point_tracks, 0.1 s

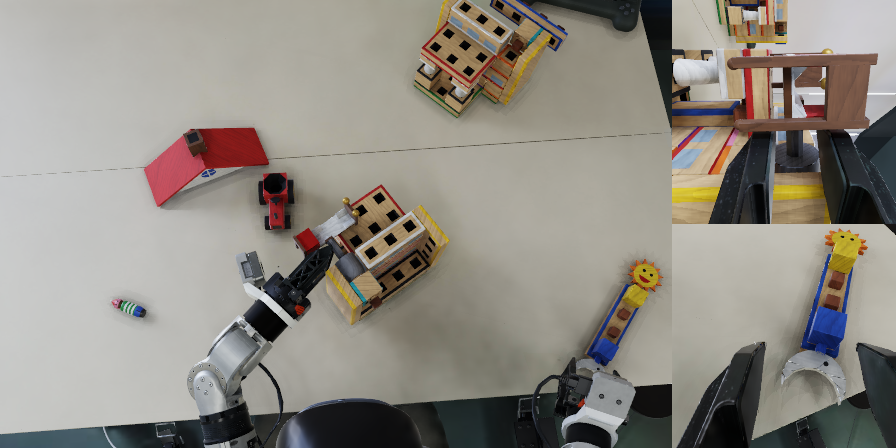R 353 202 867, 35 -61 71, 93 28 -22, 52. L -13 42 852, 67 -72 19, -3 -29 -96, 22. Camera 950, 0 -31 -95
0: (587.7, 446.9, 0.782)
1: (566.9, 362.9, 0.875)
2: (620.6, 380.2, 0.859)
10: (264.9, 321.3, 0.829)
11: (325.8, 251.1, 0.832)
12: (327.2, 258.5, 0.873)

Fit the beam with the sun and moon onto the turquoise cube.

0: (596.4, 429.4, 0.784)
1: (577.5, 353.9, 0.885)
2: (627.7, 377.0, 0.871)
10: (265.0, 321.1, 0.829)
11: (325.9, 250.9, 0.832)
12: (327.3, 258.5, 0.873)
